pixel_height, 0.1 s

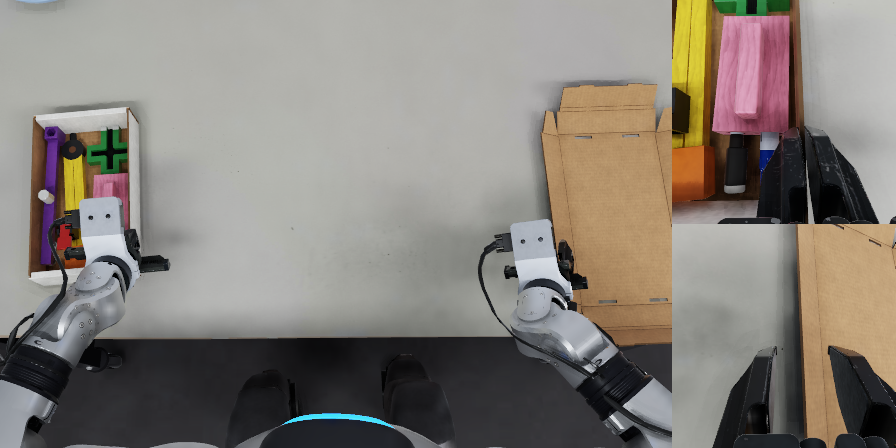R 280 885 229, 30 64 71, 90 -44 2, 30. L -274 890 248, -6 76 65, 100 -1 10, 2. Camera 938, 0 96 28, 100 0 0

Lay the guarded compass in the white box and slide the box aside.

R549247053500500500499 L120234049499492502498
